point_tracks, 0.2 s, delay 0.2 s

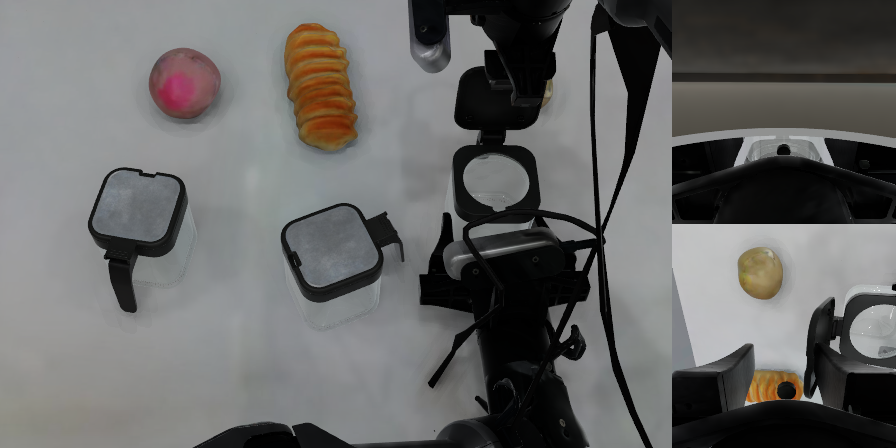R 141 -147 762, -2 23 97, 1 97 -23, 45. L 143 4 820, -2 -74 68, -100 2 0, 75. Camera 749, 0 -51 -86
0: (534.3, -17.7, 0.645)
1: (499.5, 16.0, 0.769)
2: (503.7, 87.3, 0.754)
10: (511.8, 335.4, 0.739)
11: (440.1, 229.2, 0.820)
12: (543.3, 226.7, 0.820)

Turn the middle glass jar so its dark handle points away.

0: (544.6, -26.8, 0.626)
1: (505.7, -27.1, 0.755)
2: (511.6, 108.0, 0.733)
10: (515.7, 343.7, 0.731)
11: (430.6, 236.5, 0.814)
12: (561.7, 234.6, 0.814)
